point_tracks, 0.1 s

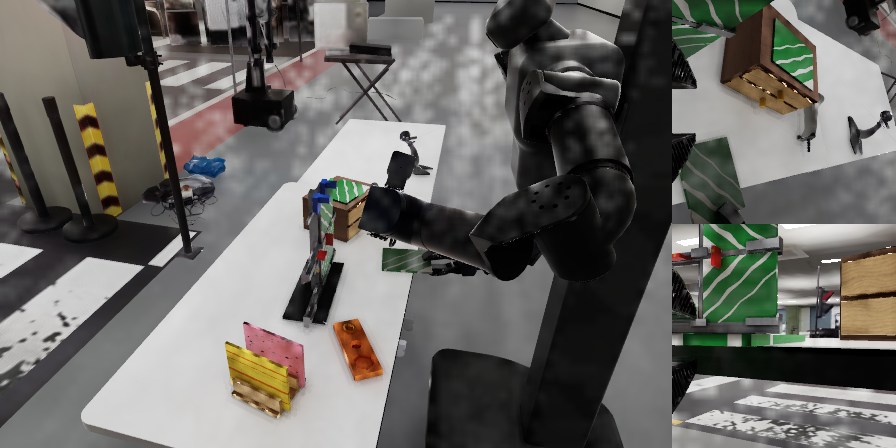R 277 118 1390, -100 4 -6, 0 87 50, 25. L 106 -18 1080, 6 1 100, 94 33 -6, 31. Camera 797, 0 -87 -50
0: (464.1, 260.5, 1.398)
1: (426.7, 256.3, 1.379)
2: (425.3, 268.3, 1.401)
10: (382.7, 214.7, 0.960)
11: (390.5, 219.8, 1.078)
12: (370.4, 212.9, 1.081)

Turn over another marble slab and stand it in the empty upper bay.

0: (461.2, 260.1, 1.398)
1: (423.3, 259.1, 1.386)
2: (422.7, 264.5, 1.396)
10: (382.8, 214.7, 0.960)
11: (390.7, 219.9, 1.078)
12: (370.3, 212.9, 1.081)
